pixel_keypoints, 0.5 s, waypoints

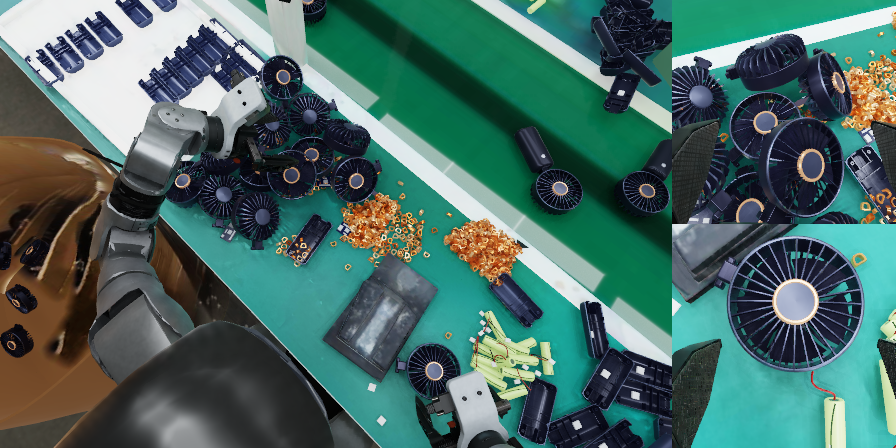R 164 252 599, -18 -24 95, 95 -29 11, 82. L -81 -132 620, 74 -8 66, 40 84 -36, 82. Camera 708, 0 -33 -95

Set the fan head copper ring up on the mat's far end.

R645837540574765533635733533 L375365500
